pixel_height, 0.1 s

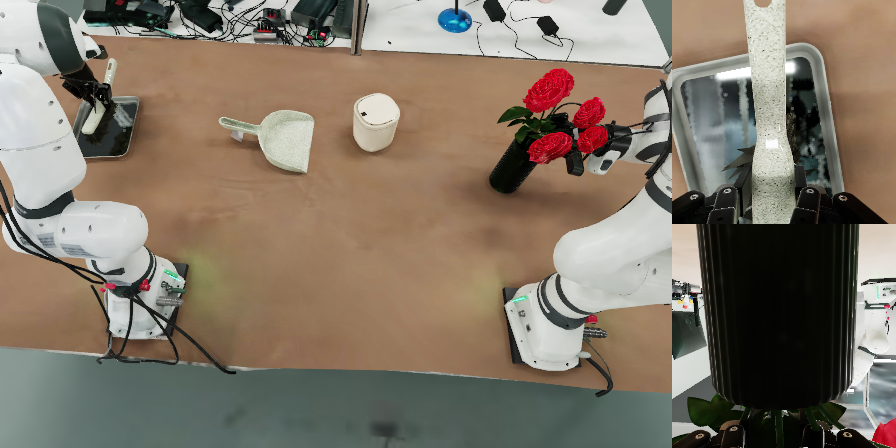R 543 791 681, -99 -1 16, -16 0 -99, 37. L -740 928 887, -1 100 3, 99 1 -12, 35. Camera 1030, 1 89 45, 100 -1 0

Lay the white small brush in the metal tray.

R535131240500500500463 L097102103498488499465
